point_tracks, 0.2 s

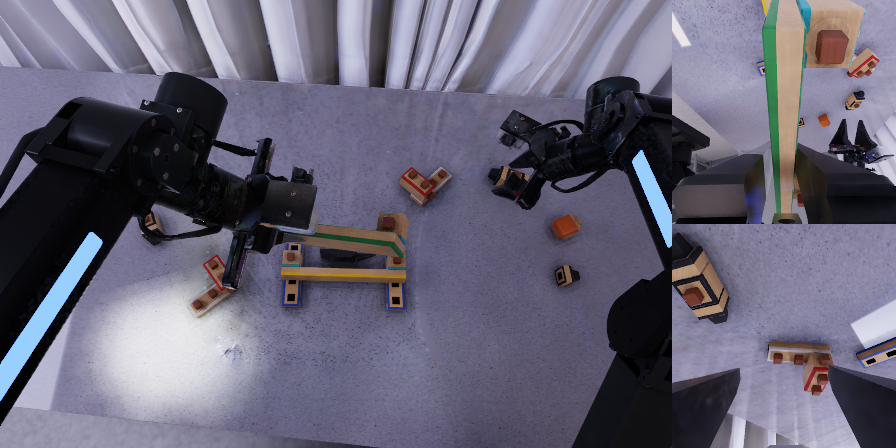R 303 -81 679, -37 12 92, -62 70 -34, 66. L -48 9 480, 62 30 72, 20 -95 23, 16. Camera 709, -2 -42 -91
0: (570.5, 159.3, 0.569)
1: (518.5, 162.4, 0.694)
2: (495.6, 194.7, 0.665)
10: (215.6, 197.5, 0.393)
11: (300.4, 217.7, 0.484)
12: (294.2, 244.9, 0.476)

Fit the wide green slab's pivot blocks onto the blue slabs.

0: (579.2, 163.4, 0.590)
1: (527.8, 160.2, 0.714)
2: (506.5, 194.2, 0.691)
10: (228.3, 214.3, 0.400)
11: (300.2, 240.7, 0.495)
12: (297.5, 255.6, 0.489)
